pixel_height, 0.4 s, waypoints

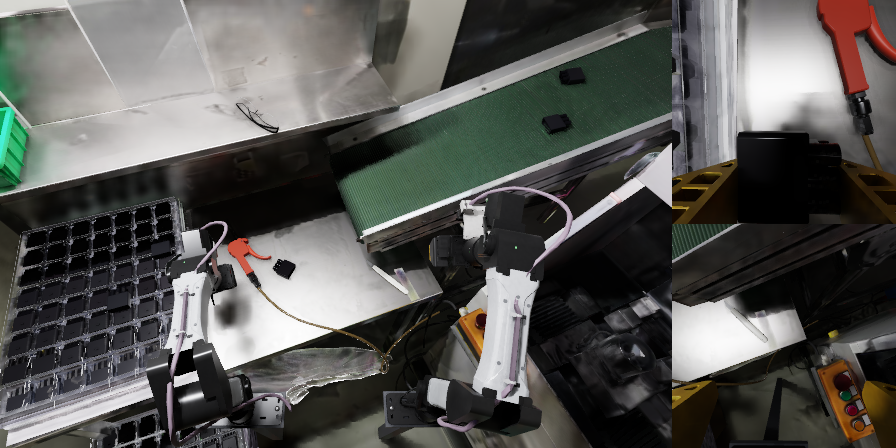R 295 667 393, 1 87 50, 100 -2 2, 94. L -301 860 401, -14 93 33, 94 2 34, 53. Camera 983, 2 82 57, 100 -2 0

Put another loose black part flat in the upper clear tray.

R461252316 L170266151505503500459
